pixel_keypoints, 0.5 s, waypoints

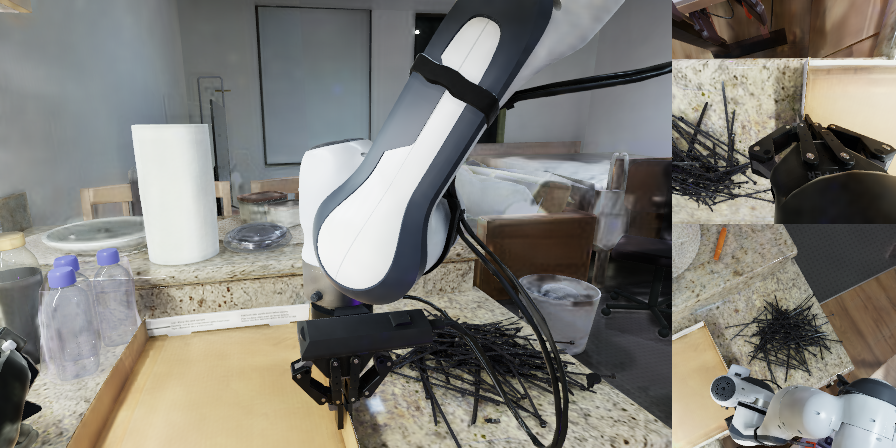R 10 249 517, 2 97 25, -98 7 -19, 7. Camera 399, -1 -97 -25

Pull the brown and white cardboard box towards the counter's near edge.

R505660501531778507482790493
